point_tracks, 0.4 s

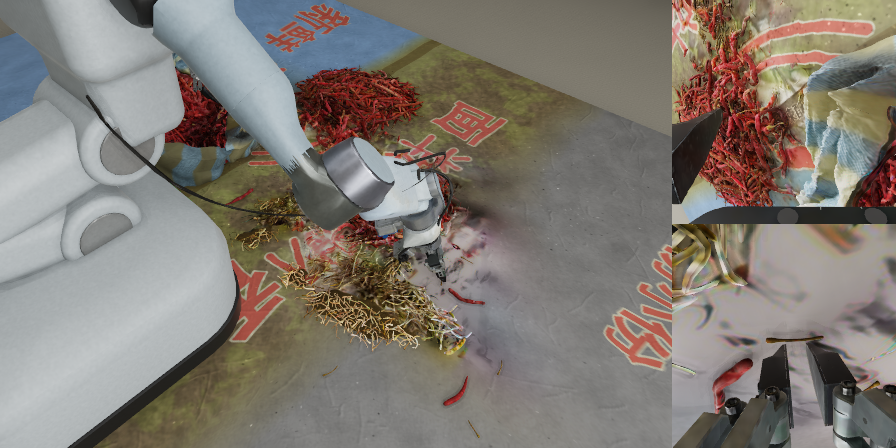R 249 122 1245, 38 64 67, 1 -72 69, 14. L -277 -353 1440, 58 57 58, -81 50 32, 101. Camera 990, 0 -70 -72
0: (429.9, 244.7, 1.164)
1: (444.2, 282.2, 1.233)
2: (442.2, 270.7, 1.256)
10: (200.8, 59.2, 1.371)
11: (216.7, 105.5, 1.460)
12: (250.2, 79.6, 1.421)

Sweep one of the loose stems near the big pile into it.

0: (434.4, 245.8, 1.164)
1: (448.5, 283.5, 1.233)
2: (446.5, 271.7, 1.256)
10: (200.8, 59.2, 1.371)
11: (216.6, 105.5, 1.460)
12: (250.2, 79.5, 1.421)
